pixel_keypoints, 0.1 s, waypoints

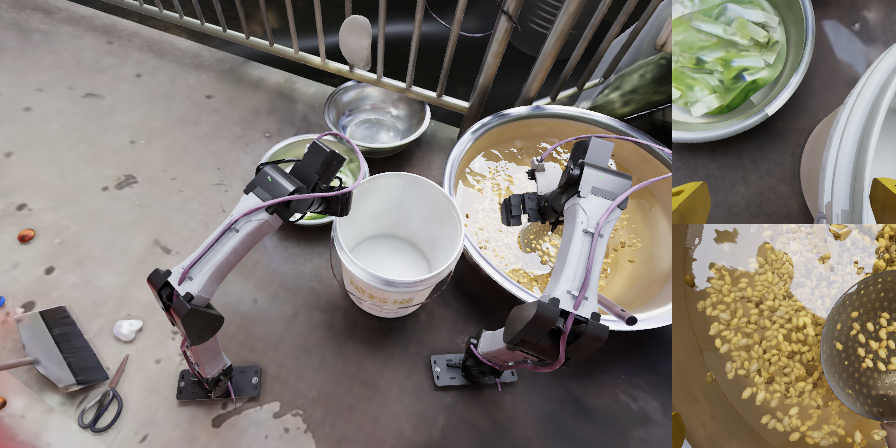R 433 -20 805, 8 16 98, 100 -5 -7, 94. L -22 -60 818, 22 -6 97, 97 15 -21, 70. Camera 896, -3 -52 -85

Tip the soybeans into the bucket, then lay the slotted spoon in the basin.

R746484520688509512740503516 L442469427488473429445462440
